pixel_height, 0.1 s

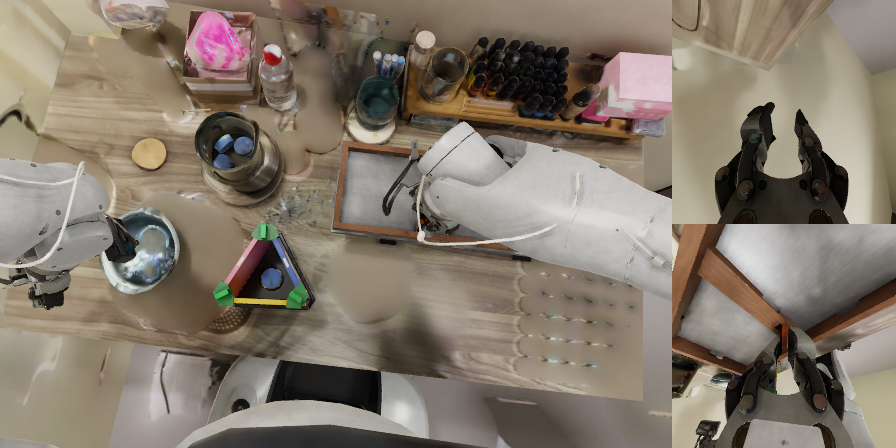R 151 776 146, -1 100 -1, 67 0 -74, 7. L -443 712 22, -55 77 -32, 47 -3 -88, 26. Camera 913, 0 99 17, 100 0 0

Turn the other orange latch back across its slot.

R428216138501518499493 L038292201500500500501
